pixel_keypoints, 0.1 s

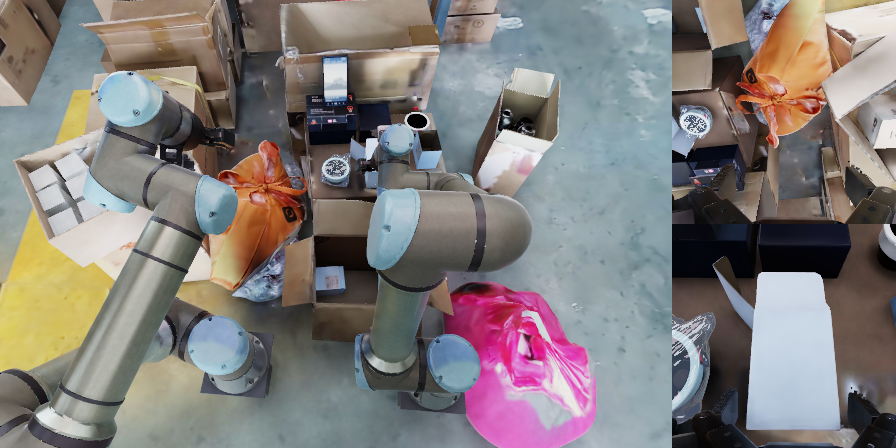R 130 -166 1235, -4 9 100, 100 -5 4, 88. L -278 -173 863, 3 0 100, -100 -7 3, 88. Camera 1403, 1 -49 -87

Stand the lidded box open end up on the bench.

R547383503525416496559414496
